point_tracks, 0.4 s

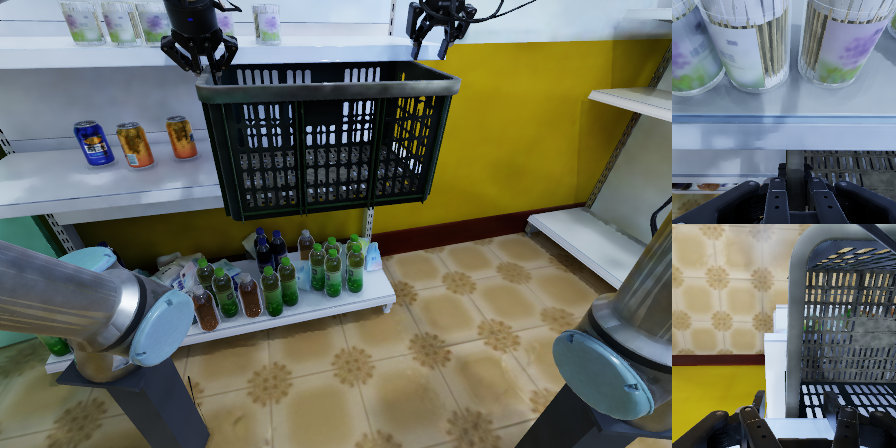R 206 -378 693, -10 60 80, -97 12 -21, 62. L -256 -292 630, -14 42 89, 97 -12 21, 17. Camera 1086, 0 -82 -57
0: (449.1, -9.3, 0.597)
1: (444.5, 54.8, 0.702)
2: (411.4, 55.0, 0.684)
10: (193.9, 20.5, 0.523)
11: (219.4, 80.0, 0.634)
12: (200.1, 80.5, 0.626)

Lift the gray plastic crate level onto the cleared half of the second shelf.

0: (454.2, -25.4, 0.577)
1: (448.5, 43.1, 0.681)
2: (414.7, 42.9, 0.664)
10: (193.9, 20.7, 0.523)
11: (214.9, 80.3, 0.632)
12: (204.5, 80.5, 0.628)
